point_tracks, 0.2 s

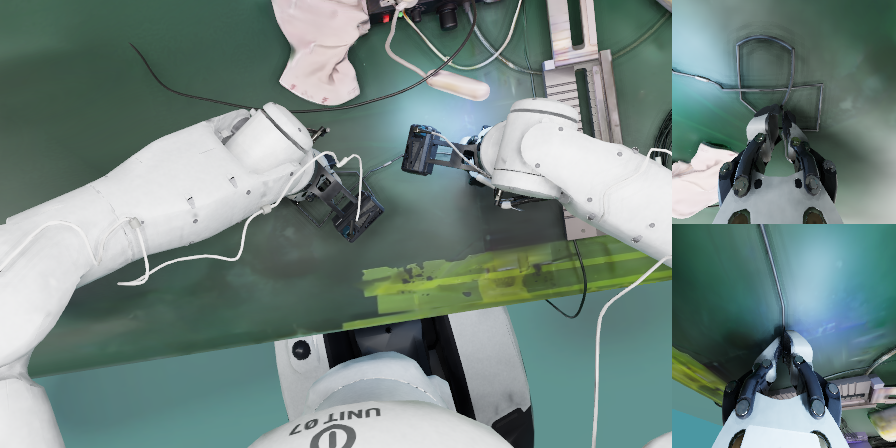R 216 -105 825, -5 -9 99, 20 -98 -8, 2. L -22 -61 838, 26 9 96, -69 72 11, 2. Camera 857, -9 6 -99
0: (498.5, 154.5, 0.706)
1: (470.1, 164.6, 0.826)
2: (473.1, 151.1, 0.824)
10: (297.9, 172.1, 0.722)
11: (317.4, 191.2, 0.839)
12: (326.9, 181.2, 0.836)

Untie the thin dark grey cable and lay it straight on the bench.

0: (499.2, 155.7, 0.705)
1: (471.0, 165.2, 0.825)
2: (473.7, 152.8, 0.824)
10: (283.6, 160.8, 0.716)
11: (316.3, 188.8, 0.825)
12: (324.4, 179.2, 0.822)
